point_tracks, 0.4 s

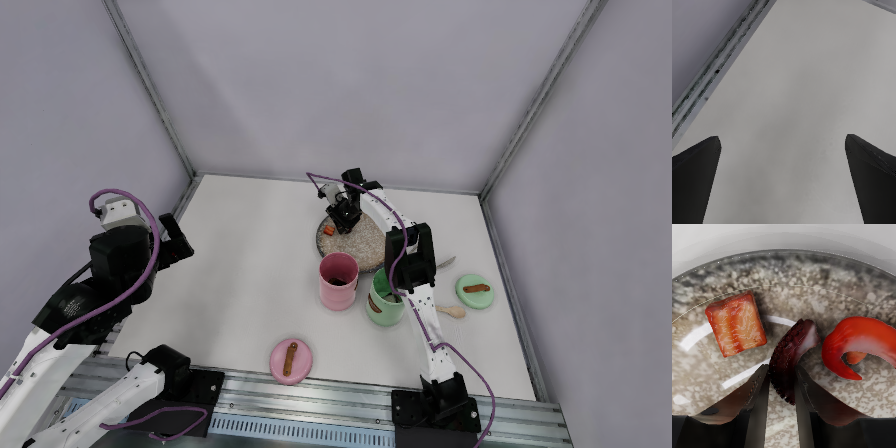R 18 14 1016, -42 31 85, 58 -62 52, 19. L -385 40 646, -34 -49 80, 93 -33 19, 89. Camera 834, 2 -62 -78
0: (358.3, 216.4, 0.914)
1: (338.0, 231.7, 1.006)
2: (344.4, 224.5, 1.026)
10: (150.4, 277.5, 0.550)
11: (184.9, 233.9, 0.656)
12: (132.8, 251.0, 0.636)

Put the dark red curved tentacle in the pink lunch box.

0: (359.5, 203.8, 0.861)
1: (339.6, 218.7, 0.959)
2: (343.2, 214.9, 0.969)
10: (150.3, 277.4, 0.550)
11: (184.8, 233.8, 0.656)
12: (132.7, 250.9, 0.636)
